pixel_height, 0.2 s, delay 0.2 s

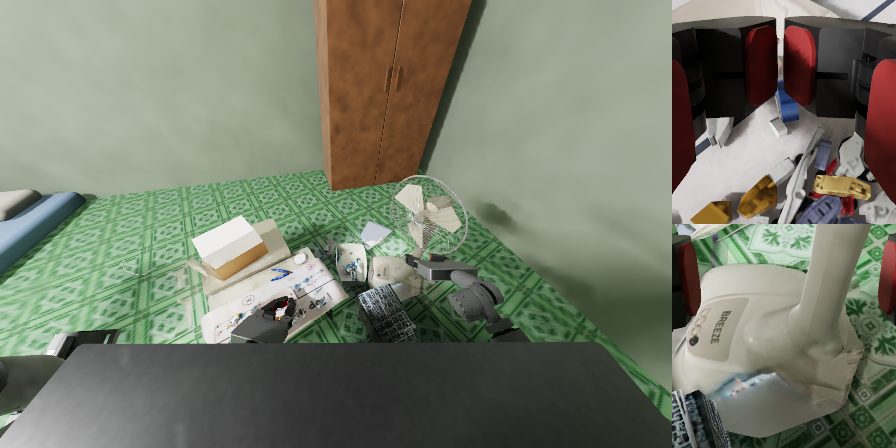R 421 800 559, 2 68 73, 100 -2 -2, 106. L -242 913 391, 21 58 79, 97 0 -26, 11. Base. Camera 952, -1 70 71, 100 1 0

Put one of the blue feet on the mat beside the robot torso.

L290301029501500500519 B500500500
